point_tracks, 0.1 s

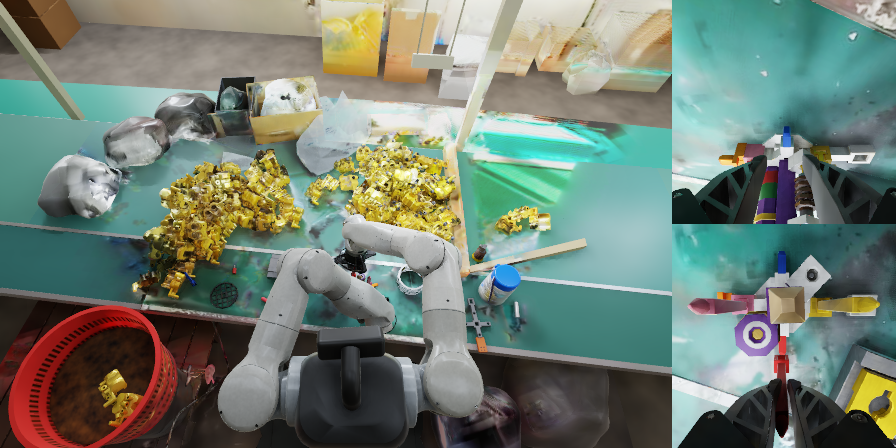R 67 159 1357, 0 55 83, -97 21 -14, 8. L 99 273 1303, -9 7 99, -97 22 -10, 28. Camera 1310, -1 -54 -84
0: (355.5, 250.8, 1.257)
1: (357.7, 265.8, 1.359)
2: (350.5, 267.5, 1.355)
10: (369.8, 305.6, 1.183)
11: (357.2, 301.9, 1.300)
12: (370.0, 298.8, 1.305)

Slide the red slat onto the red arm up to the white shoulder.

0: (355.3, 250.8, 1.257)
1: (356.7, 266.0, 1.358)
2: (351.5, 267.3, 1.355)
10: (369.9, 304.9, 1.205)
11: (356.4, 301.8, 1.321)
12: (369.1, 298.5, 1.327)
